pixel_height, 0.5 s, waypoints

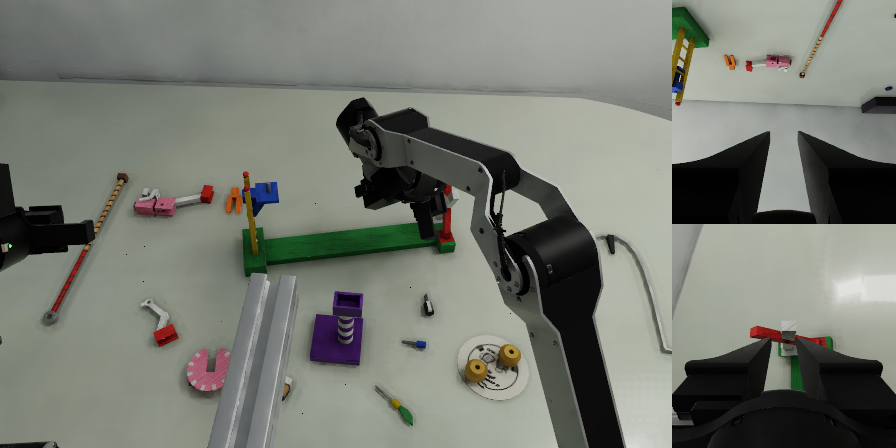R 167 590 591, 57 70 43, 14 43 -89, 24. L -331 448 410, -4 57 82, -100 1 -5, 24. Camera 708, 0 75 67, 100 0 0

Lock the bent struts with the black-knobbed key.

R446196116499502498501 L046218260500500500501
